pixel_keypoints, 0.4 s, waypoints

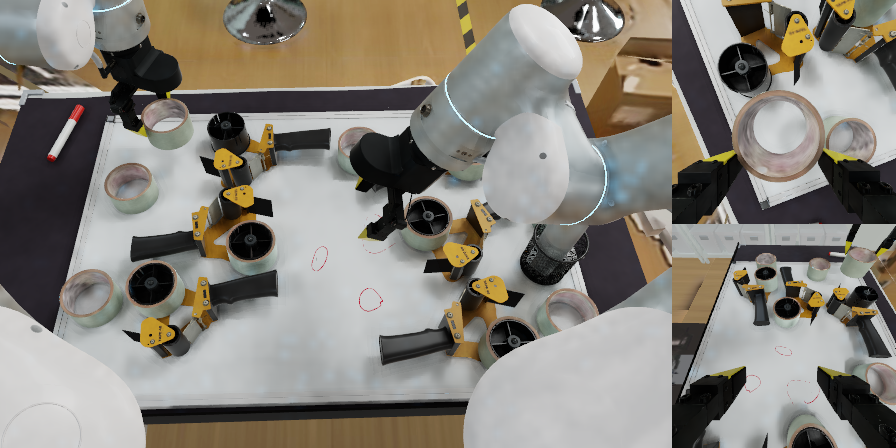R 40 -18 849, -47 47 75, -3 -85 52, 86. L -336 -203 1022, -1 51 86, -32 81 -49, 83. Camera 894, 0 -51 -86

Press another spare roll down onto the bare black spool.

R569420500527529499524439501 L300249479311345490329305473
